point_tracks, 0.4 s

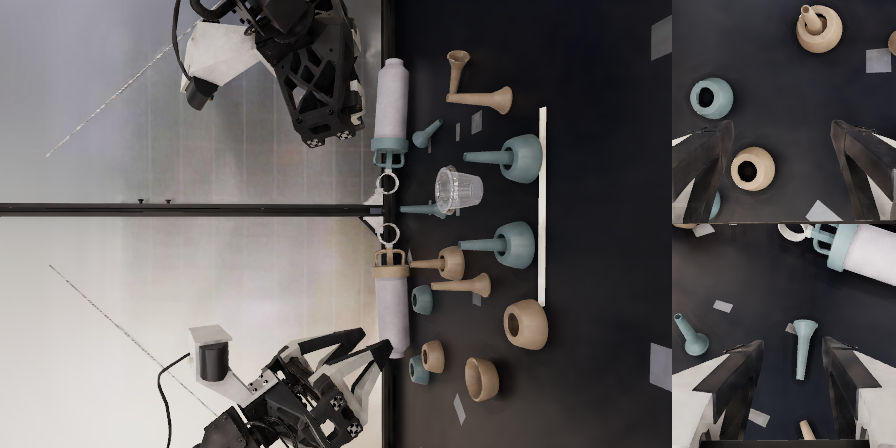R 20 -125 498, 41 33 85, -3 -93 37, 32. L 34 126 485, 77 -53 35, 41 0 -91, 54. Camera 198, -99 0 -14
0: (302.1, 34.5, 0.396)
1: (355.0, 129.6, 0.489)
2: (352.9, 89.8, 0.508)
10: (274.9, 418.9, 0.443)
11: (385.3, 351.0, 0.452)
12: (352.1, 334.8, 0.519)

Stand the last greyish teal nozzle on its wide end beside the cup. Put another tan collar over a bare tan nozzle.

0: (327.7, 73.9, 0.437)
1: (382.6, 145.6, 0.529)
2: (380.3, 105.7, 0.543)
10: (267.6, 400.5, 0.468)
11: (382.8, 358.2, 0.472)
12: (353.0, 335.8, 0.541)
